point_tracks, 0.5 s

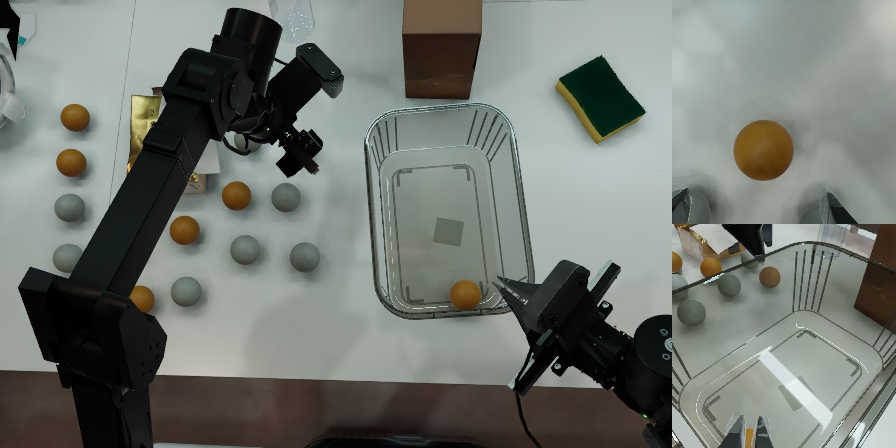R 187 70 703, -66 -49 57, 66 -74 12, 6. L -59 -115 833, 29 8 95, 63 73 -25, 58. Camera 845, -8 -26 -96
0: (604.1, 354.6, 0.634)
1: (498.7, 297.0, 0.701)
2: (513.5, 279.2, 0.704)
10: (252.8, 113.1, 0.719)
11: (309.4, 156.7, 0.823)
12: (272.8, 114.8, 0.843)

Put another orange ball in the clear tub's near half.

0: (603.6, 358.6, 0.644)
1: (501.1, 303.5, 0.717)
2: (515.8, 286.5, 0.721)
10: (264.8, 119.1, 0.763)
11: (317.9, 160.4, 0.867)
12: (282.7, 120.5, 0.888)
